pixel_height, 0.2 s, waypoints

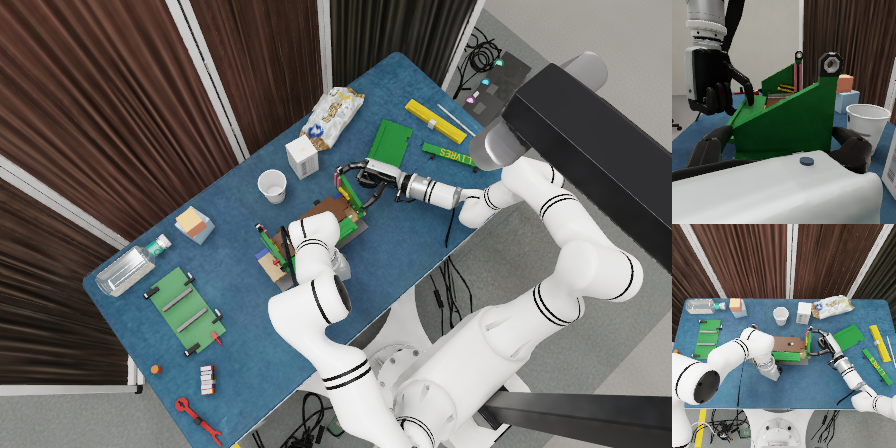R 39 1077 468, -80 -1 -60, -60 3 80, 94, tips -8 46 130, -8 155 136, -15 88 81, -33 87 76, -52 92 73. L -51 1108 317, -37 57 73, 32 82 -48, 7, tips -7 84 134, -5 116 141, 6 89 89, 23 90 84, 42 97 82. Camera 1201, 0 94 33, 100 0 0

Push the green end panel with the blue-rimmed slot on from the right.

R355189120500500499455i500501500 L316252093500500500493t500500500i500499500m500500500
